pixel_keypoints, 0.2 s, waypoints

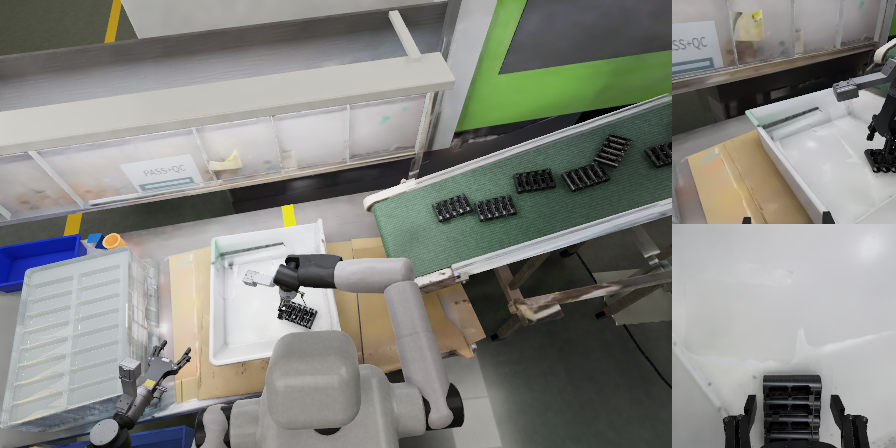R -168 276 1321, -12 49 86, 36 -79 50, 70. L -462 358 1118, 26 -56 79, 96 25 -14, 70. Camera 1334, -1 -54 -84

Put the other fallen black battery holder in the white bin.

R453599500445637499457598503 L314740500356693499326677501
